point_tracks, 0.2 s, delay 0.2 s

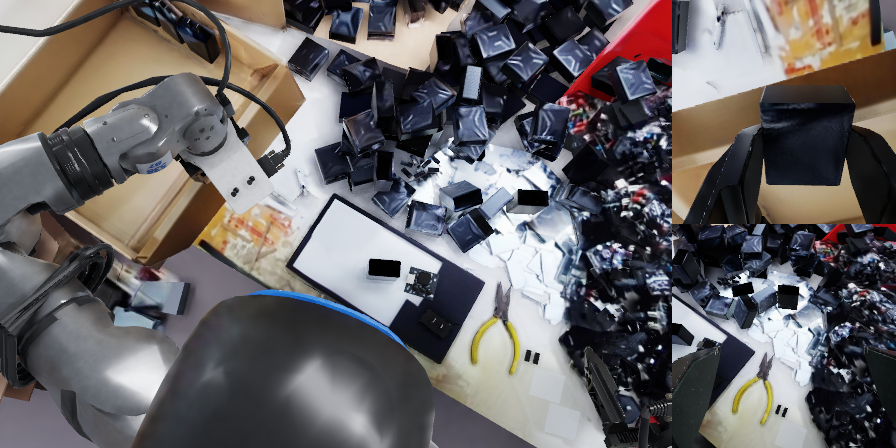R 282 122 498, -9 -68 73, 100 -8 5, 82. L -139 -72 650, -2 20 98, -79 60 -14, 42. Camera 760, 0 -21 -98
0: (714.9, 487.2, 0.411)
1: (584.1, 359.0, 0.496)
2: (689.5, 349.1, 0.500)
10: (199.8, 127.8, 0.533)
11: (201.7, 179.8, 0.646)
12: (243.0, 150.3, 0.655)

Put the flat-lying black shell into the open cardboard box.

10: (105.7, 111.7, 0.552)
11: (140.8, 170.2, 0.664)
12: (152.1, 134.2, 0.674)
